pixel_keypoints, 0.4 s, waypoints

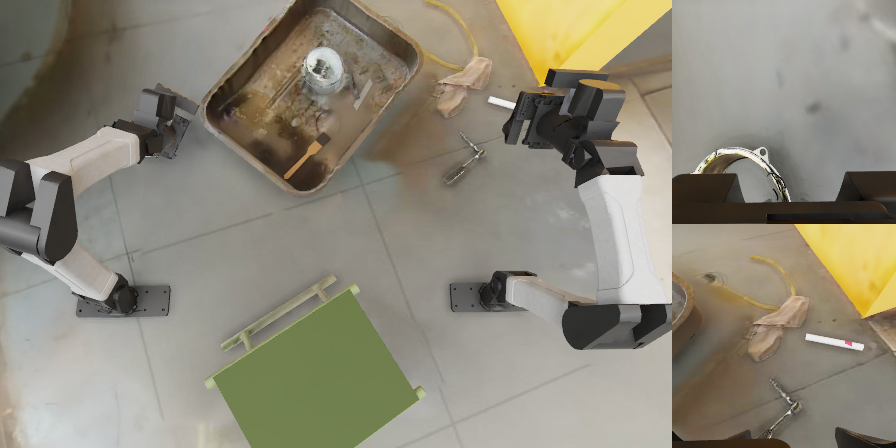R 391 -196 813, -4 -56 83, 100 2 6, 73. L -430 -195 971, -19 -32 93, 85 42 32, 25. Camera 943, 7 -24 -97

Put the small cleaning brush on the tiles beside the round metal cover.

R714395500 L300384382337388401308364399
